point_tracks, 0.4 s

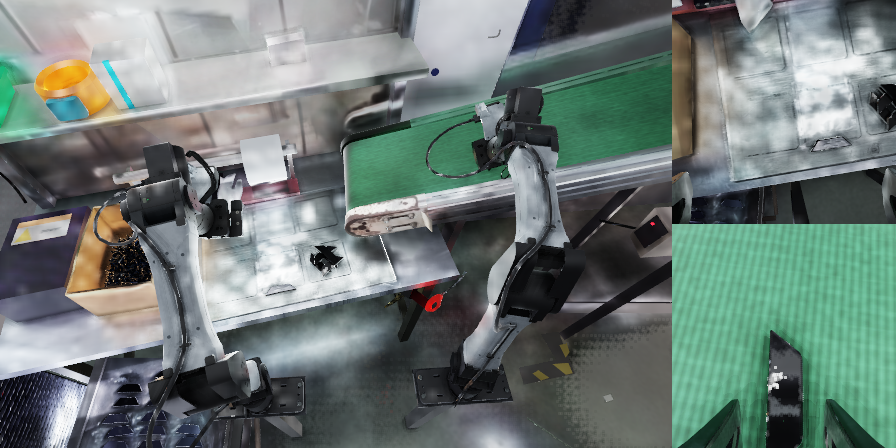R 358 -168 872, 12 -11 99, 94 -29 -15, 43. L -244 1 735, -2 11 99, 100 -8 3, 98. Camera 917, -2 -55 -83
0: (505.7, 147.7, 0.754)
1: (475.3, 156.9, 0.877)
2: (502.4, 148.2, 0.868)
10: (190.5, 216.9, 0.616)
11: (242.7, 222.2, 0.737)
12: (182.5, 226.9, 0.733)

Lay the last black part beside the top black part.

0: (503.1, 155.9, 0.781)
1: (475.2, 164.0, 0.904)
2: (501.6, 156.1, 0.894)
10: (190.5, 216.9, 0.616)
11: (242.7, 222.2, 0.737)
12: (182.4, 226.9, 0.733)
